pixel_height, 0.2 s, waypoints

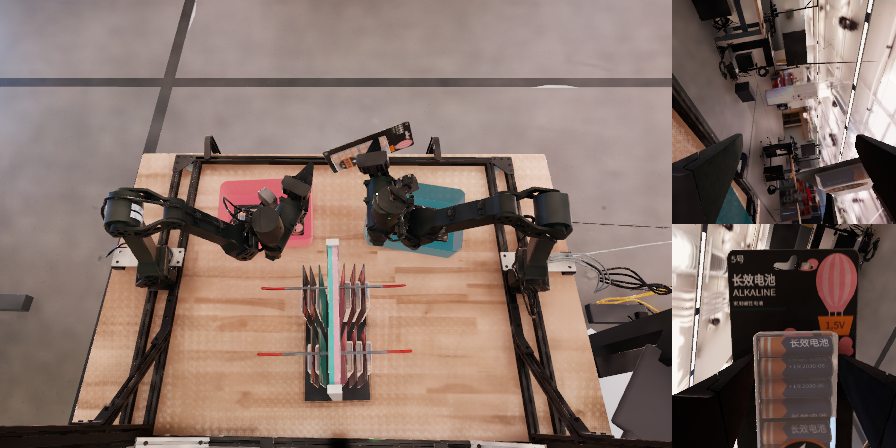R 83 748 528, 2 -1 100, 27 96 1, 56. L -76 817 507, 40 -2 92, 14 -99 -8, 79. Camera 1026, -1 91 42, 100 1 0

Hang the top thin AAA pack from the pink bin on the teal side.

R382156278501493494459 L307178205502506511501
